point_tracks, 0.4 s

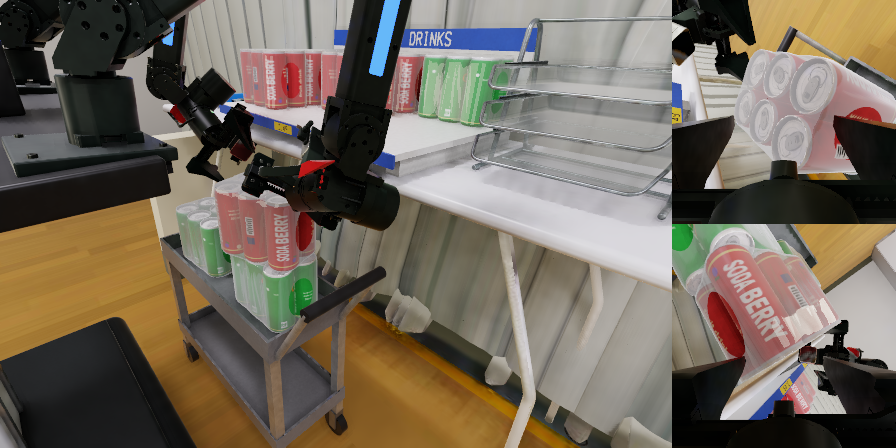R -88 -45 610, -46 -1 89, -82 -38 -43, 86. L -191 -112 697, 60 73 -33, -66 69 32, 86. Camera 205, 2 -89 -45
0: (312.3, 192.2, 0.504)
1: (310.4, 209.4, 0.633)
2: (254.6, 183.3, 0.588)
10: (205.5, 125.1, 0.737)
11: (220.6, 185.2, 0.714)
12: (252.1, 144.4, 0.681)

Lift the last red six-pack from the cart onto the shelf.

0: (308.4, 194.2, 0.505)
1: (302.4, 210.0, 0.634)
2: (246.9, 184.5, 0.582)
10: (214.8, 129.3, 0.759)
11: (223.5, 184.1, 0.714)
12: (261.4, 146.1, 0.702)
